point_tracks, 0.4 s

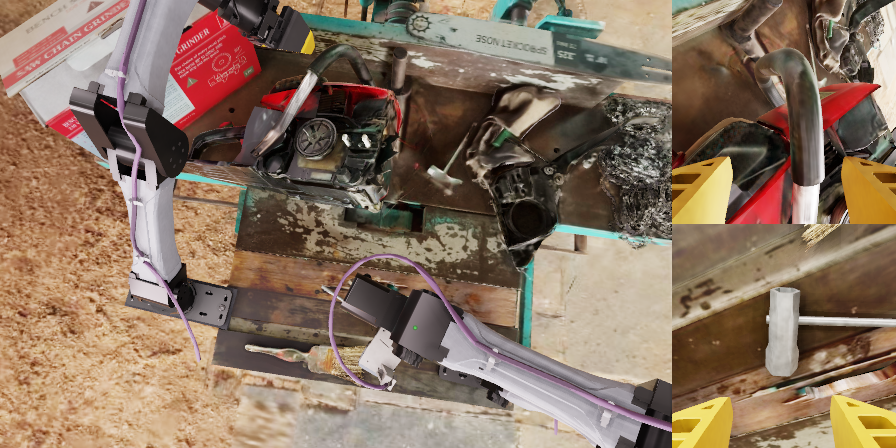R 109 170 713, 2 20 98, -87 -48 12, 47. L -60 -298 659, 75 24 62, 50 41 -77, 54. Camera 808, 0 -20 -98
0: (407.0, 321.1, 0.596)
1: (413.2, 328.3, 0.709)
2: (380.2, 309.4, 0.717)
10: (233.6, 1.8, 0.585)
11: (309.4, 45.7, 0.631)
12: (290.4, 42.9, 0.687)

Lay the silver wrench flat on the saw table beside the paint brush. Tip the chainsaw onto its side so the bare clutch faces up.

0: (407.9, 321.1, 0.591)
1: (413.3, 328.5, 0.705)
2: (379.7, 308.9, 0.712)
10: (228.7, 1.5, 0.573)
11: (306.9, 45.9, 0.616)
12: (287.9, 43.6, 0.674)
